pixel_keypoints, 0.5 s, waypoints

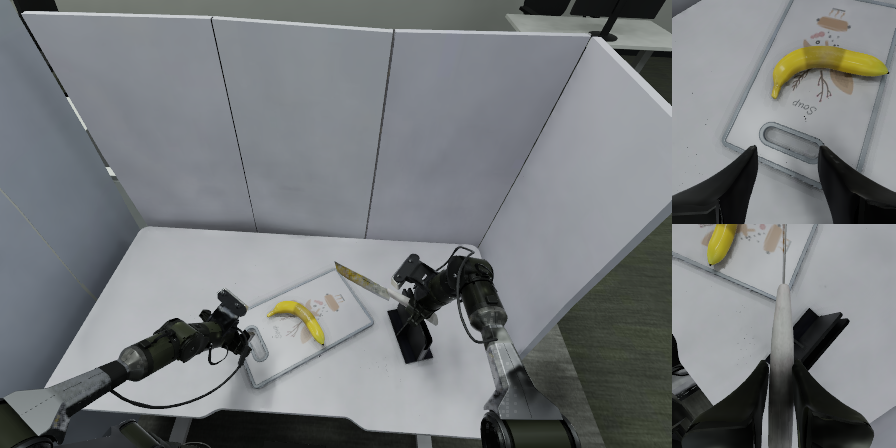R 177 187 787, -24 47 85, 60 -61 51, 18. L -226 256 836, 27 21 94, 79 52 -34, 49. Camera 929, 2 -67 -74

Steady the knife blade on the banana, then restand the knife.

R623634451594650474601644458 L377665498418672497396643500
